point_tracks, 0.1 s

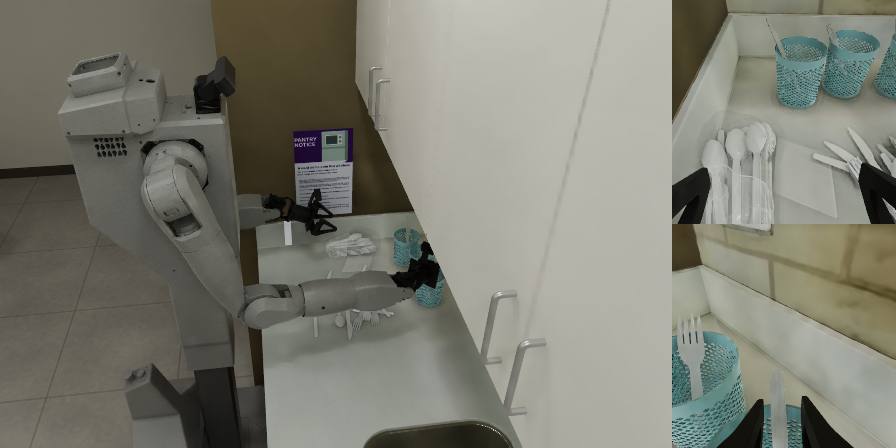R 326 134 1935, 58 -25 77, 80 34 -49, 22. L -15 -7 2080, 92 24 31, 13 55 -82, 89. Camera 1340, 0 -83 -56
0: (418.0, 276.8, 1.843)
1: (429.8, 262.6, 1.945)
2: (441.1, 267.4, 1.925)
10: (299.7, 213.6, 2.043)
11: (333.8, 230.6, 2.035)
12: (329.8, 213.6, 2.125)

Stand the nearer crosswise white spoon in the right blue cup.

0: (417.1, 277.1, 1.838)
1: (428.9, 262.7, 1.941)
2: (440.5, 267.7, 1.920)
10: (300.0, 212.9, 2.043)
11: (334.1, 229.9, 2.035)
12: (330.1, 212.9, 2.125)
